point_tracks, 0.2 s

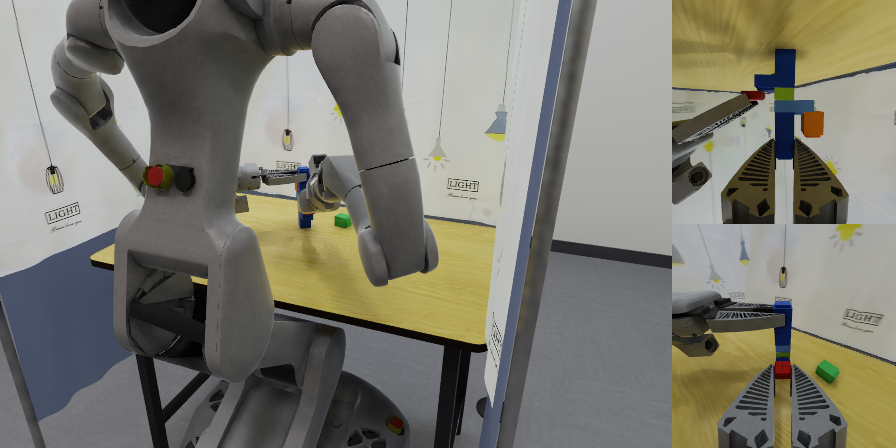R -74 -44 1293, -23 15 96, 97 -9 24, 29. L -102 -137 1324, 97 -9 24, -25 -36 90, 32. Camera 529, 0 -93 -38
0: (317.6, 199.3, 1.178)
1: (300.6, 208.7, 1.287)
2: (317.9, 207.3, 1.299)
10: (257.0, 178.2, 1.296)
11: (298.2, 173.1, 1.348)
12: (301.6, 178.0, 1.301)

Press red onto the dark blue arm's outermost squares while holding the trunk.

0: (317.7, 198.3, 1.178)
1: (305.7, 207.2, 1.291)
2: (312.8, 206.6, 1.296)
10: (256.9, 178.8, 1.296)
11: (299.2, 175.1, 1.333)
12: (300.5, 177.0, 1.315)
